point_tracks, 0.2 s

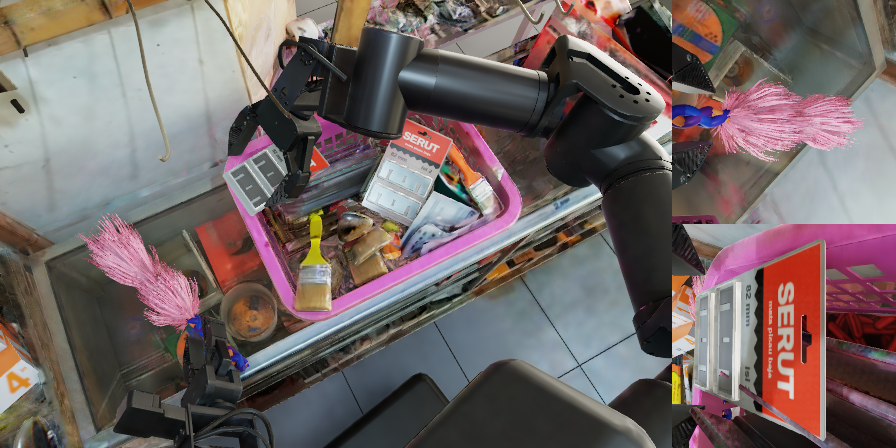R -141 -60 772, -55 63 55, 58 76 -30, 103. L -222 177 801, -32 -51 80, 54 -79 -28, 45. Camera 840, 0 -37 -93
0: (284.3, 130.8, 0.706)
1: (227.7, 158.7, 0.790)
2: (268.3, 215.5, 0.754)
10: (209.8, 387.6, 0.705)
11: (210.7, 316.7, 0.791)
12: (192.6, 345.3, 0.810)

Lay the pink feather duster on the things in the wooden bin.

0: (285.7, 130.6, 0.709)
1: (229.3, 158.6, 0.793)
2: (269.6, 215.1, 0.756)
10: (210.0, 387.8, 0.705)
11: (210.8, 316.9, 0.791)
12: (192.7, 345.4, 0.810)
